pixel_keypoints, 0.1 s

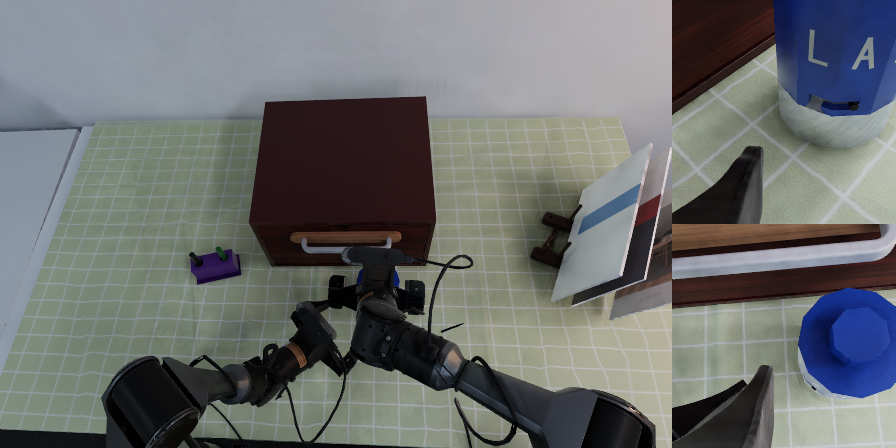R 68 104 785, 8 -13 99, 100 6 -7, 99. L 18 195 901, 69 -32 65, 65 66 -37, 99. Camera 945, -8 -48 -88

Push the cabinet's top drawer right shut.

R541609509504573506576577508 L463692498530681494488613501
